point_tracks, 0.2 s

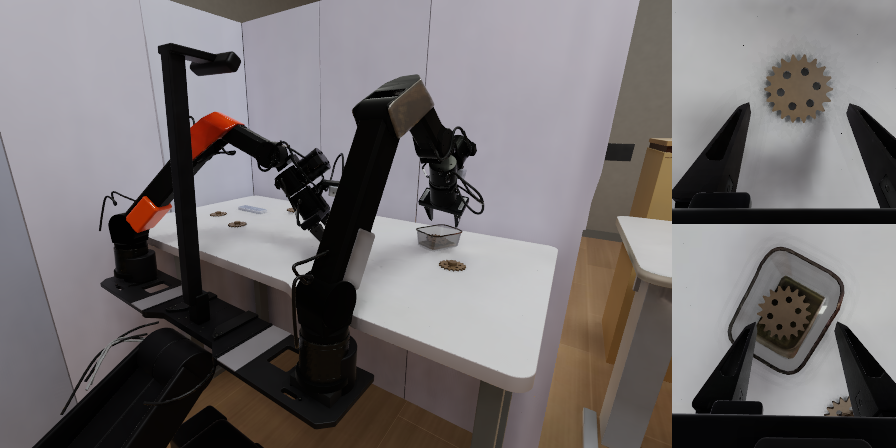R 280 -9 845, 26 60 75, 81 28 -51, 62. L -5 43 786, 57 82 12, -21 28 -94, 74. Camera 306, 0 -96 -28
0: (443.2, 188.5, 0.755)
1: (428.8, 216.0, 0.867)
2: (459.9, 224.9, 0.824)
10: (305.4, 200.7, 0.772)
11: (329.7, 248.6, 0.742)
12: (338.0, 235.7, 0.830)

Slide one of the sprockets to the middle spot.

0: (452.0, 189.2, 0.756)
1: (426.4, 217.7, 0.863)
2: (461.0, 222.6, 0.843)
10: (305.3, 200.7, 0.772)
11: (329.8, 248.5, 0.742)
12: (338.0, 235.7, 0.829)
